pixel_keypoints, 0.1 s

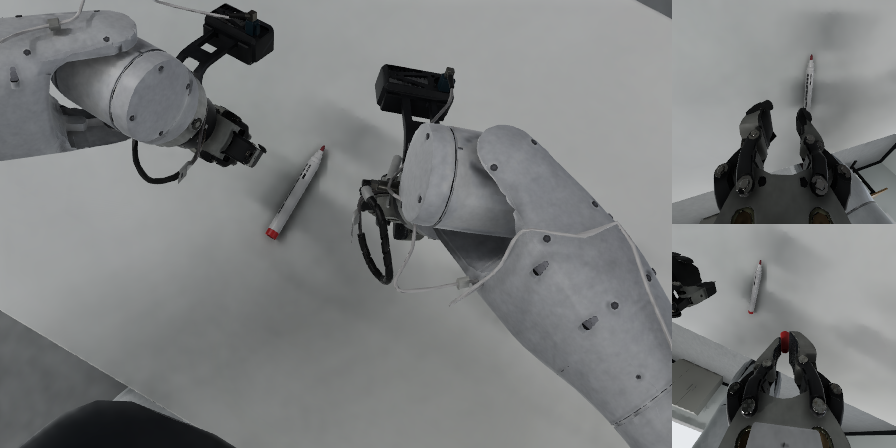R 55 -15 926, -21 5 98, 97 12 20, 10. L -105 -83 999, 33 16 93, 81 46 -36, 30. Camera 1045, 0 -18 -98

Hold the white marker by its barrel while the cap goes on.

R541447543513470542532473537 L310320491389374489359349490
